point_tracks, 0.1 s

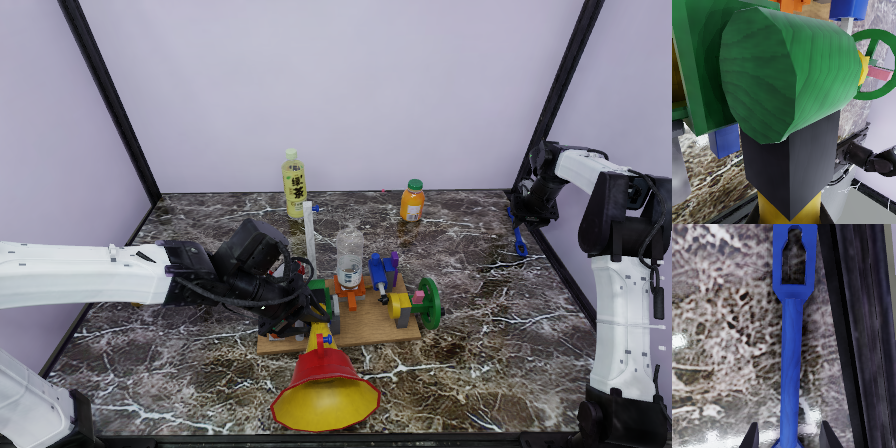R 496 6 922, 6 58 81, 97 14 -18, 34. L -31 170 604, 71 48 53, 69 -63 -36, 29. Camera 653, -1 -76 -65
0: (541.0, 197.0, 0.825)
1: (511.4, 224.6, 0.927)
2: (533.2, 227.5, 0.917)
10: (262.0, 296.4, 0.541)
11: (327.8, 314.0, 0.595)
12: (308.9, 328.8, 0.613)

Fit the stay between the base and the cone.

0: (537.2, 203.4, 0.842)
1: (508.6, 230.3, 0.943)
2: (530.4, 233.1, 0.934)
10: (261.8, 294.7, 0.543)
11: (325.2, 313.9, 0.600)
12: (311.5, 324.8, 0.613)
